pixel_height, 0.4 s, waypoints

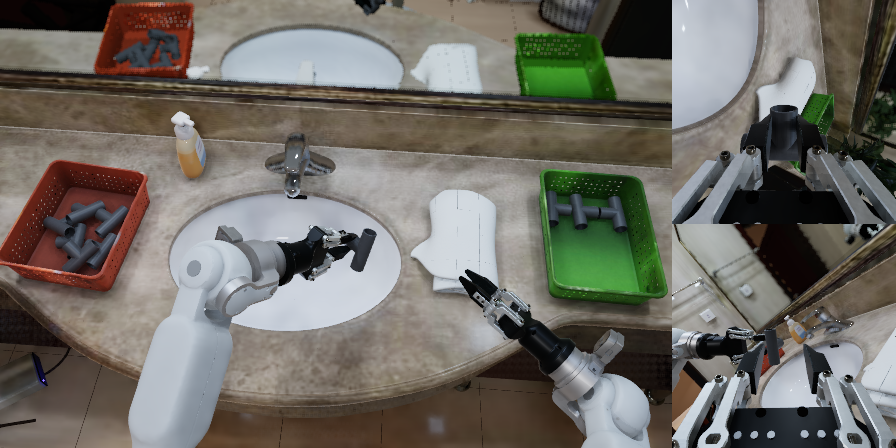R 218 841 455, -72 -18 67, 44 63 64, 43. L 26 859 536, 64 54 55, 31 -83 46, 23. Camera 1001, 0 83 56, 100 0 0

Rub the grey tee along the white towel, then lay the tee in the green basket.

R449262161499494505495 L409251139474528477477
